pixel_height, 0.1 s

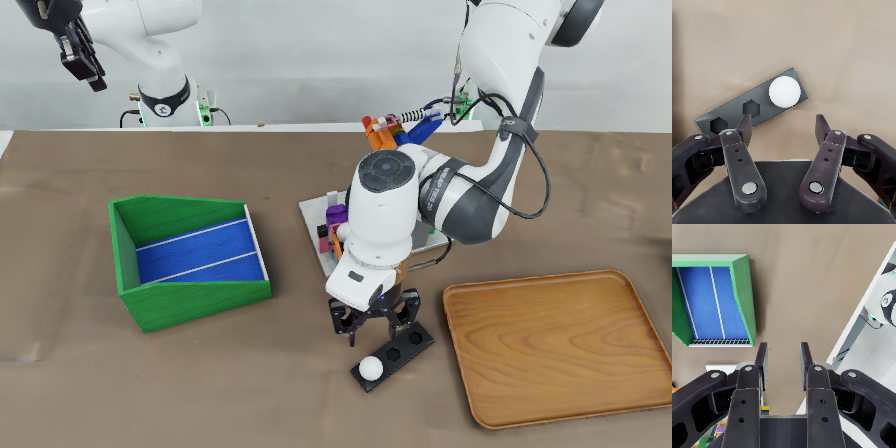R -366 556 673, 13 99 4, -32 0 95, 29. L 77 814 350, 2 98 -21, -99 -2 -16, 63. Camera 896, 2 82 58, 100 -2 0

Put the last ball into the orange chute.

R097077340500500500499 L372348074495502496501
